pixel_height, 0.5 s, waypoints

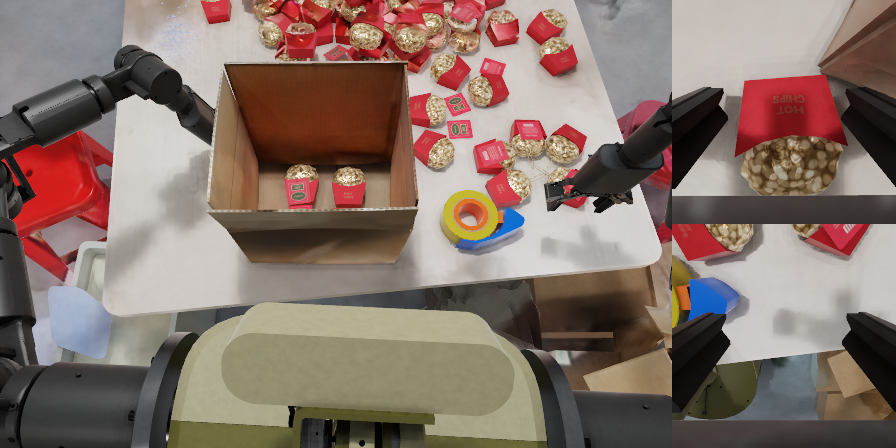R 441 852 353, 0 100 0, 100 0 -5, 76. L -242 943 541, 29 95 8, 41 -5 -91, 76. Camera 978, -2 94 35, 100 2 0

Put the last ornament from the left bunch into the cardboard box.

R573207126 L239151028499500500481
